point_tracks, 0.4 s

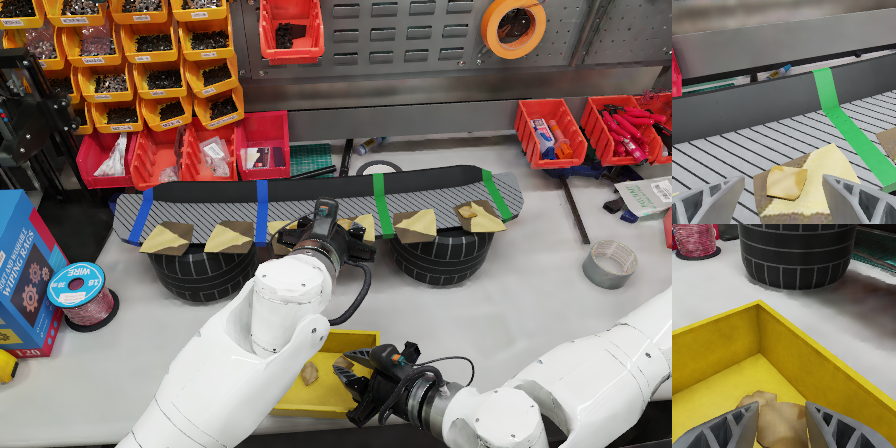R 14 221 830, -68 -13 72, 64 -58 50, 24. L 5 2 864, 23 -34 91, 97 19 -17, 39. Camera 849, 0 -66 -76
0: (403.8, 392.6, 0.743)
1: (335.8, 375.1, 0.819)
2: (353.5, 355.2, 0.841)
10: (320.8, 253.9, 0.755)
11: (356.9, 228.8, 0.859)
12: (321.9, 221.8, 0.869)

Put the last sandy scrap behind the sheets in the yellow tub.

0: (403.8, 393.0, 0.743)
1: (336.8, 374.6, 0.820)
2: (352.5, 356.9, 0.839)
10: (320.8, 253.9, 0.755)
11: (357.2, 228.8, 0.859)
12: (321.7, 221.7, 0.869)
